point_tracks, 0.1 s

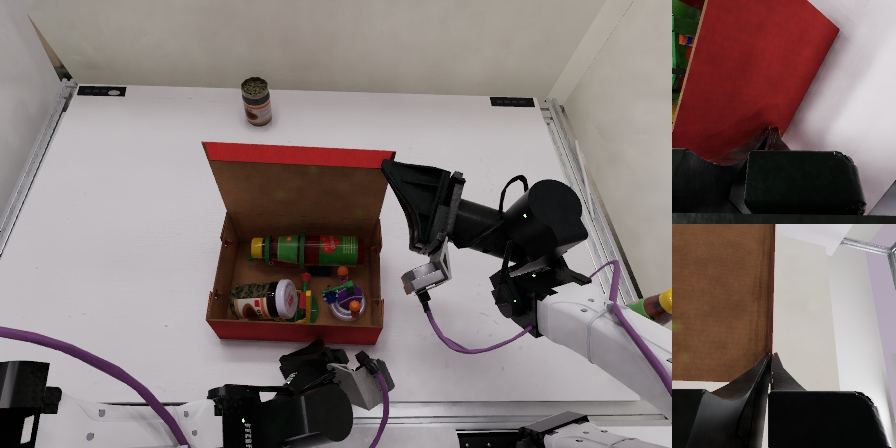R 68 -67 537, -95 -31 6, 3 -29 -96, 2. L -24 192 656, 43 -37 82, 39 90 20, 3. Camera 702, 4 -51 -86
0: (478.5, 200.6, 0.529)
1: (387.3, 175.9, 0.547)
2: (389.9, 168.9, 0.526)
10: (279.7, 399.4, 0.557)
11: (323.9, 351.1, 0.658)
12: (318.1, 338.9, 0.654)

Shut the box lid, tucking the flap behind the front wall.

0: (476.4, 212.9, 0.533)
1: (386.8, 184.8, 0.544)
2: (389.1, 182.0, 0.524)
10: (279.7, 399.2, 0.557)
11: (323.9, 351.0, 0.658)
12: (318.2, 339.0, 0.654)
